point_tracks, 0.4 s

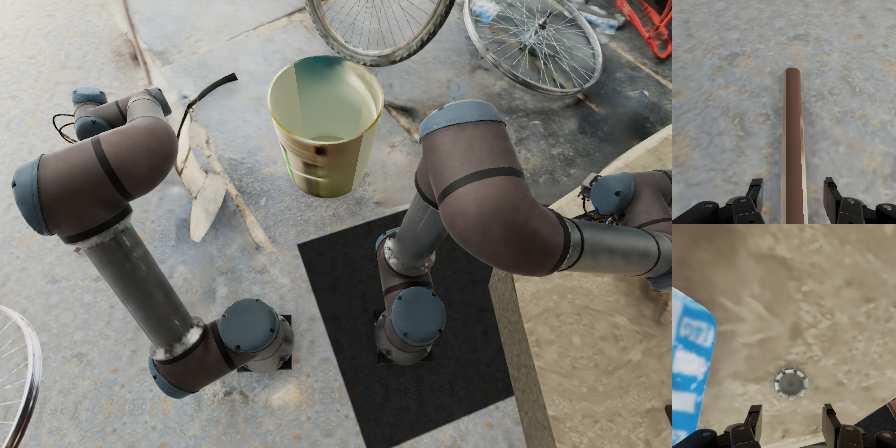R 622 -4 972, -7 23 97, -96 24 -13, 51. L -687 -79 1142, -19 81 56, -93 -33 15, 52. Camera 1043, 1 -45 -89
0: (617.6, 210.0, 0.855)
1: (592.5, 219.2, 0.976)
2: (568.1, 225.8, 0.967)
10: (100.2, 161.7, 1.075)
11: (96.4, 194.0, 1.147)
12: (116.5, 201.5, 1.136)

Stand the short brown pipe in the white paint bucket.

0: (617.6, 210.0, 0.855)
1: (592.5, 219.3, 0.976)
2: (568.0, 225.8, 0.967)
10: (101.2, 169.4, 1.090)
11: (97.3, 200.8, 1.163)
12: (117.3, 208.3, 1.152)
